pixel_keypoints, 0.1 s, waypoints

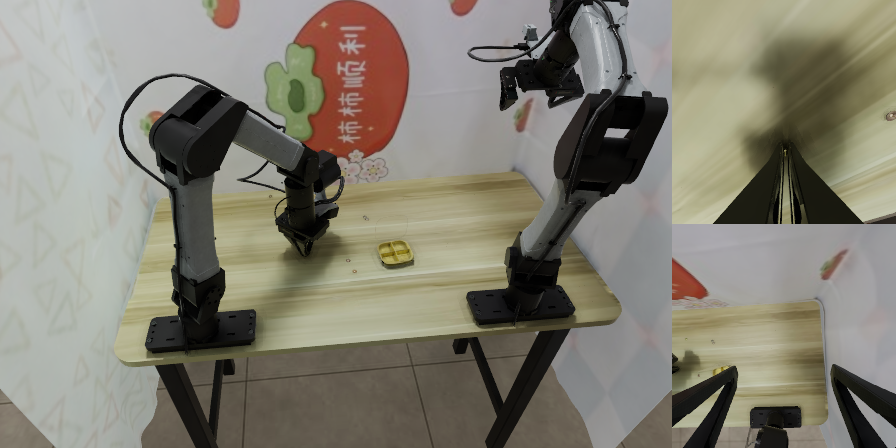R 384 -243 901, -4 37 93, 100 -6 6, 98. L -71 58 1013, 2 75 66, 83 36 -43, 8. Camera 724, 0 -75 -66

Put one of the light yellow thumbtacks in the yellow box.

R719257500 L464461474476522486468517483
